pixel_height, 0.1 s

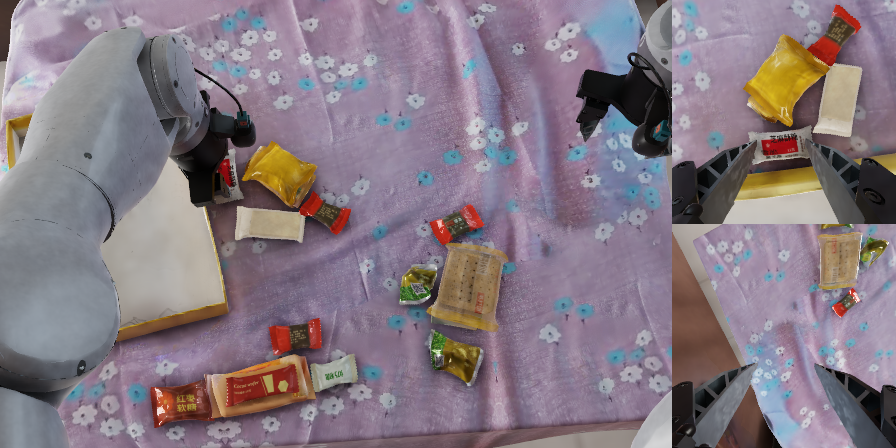R 315 668 370, 0 100 0, -95 0 32, 66. L -150 798 398, 17 98 12, 11 10 -99, 55. Camera 825, 0 93 38, 100 0 0

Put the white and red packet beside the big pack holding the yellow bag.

R619143158500500500499 L221174027500500500522
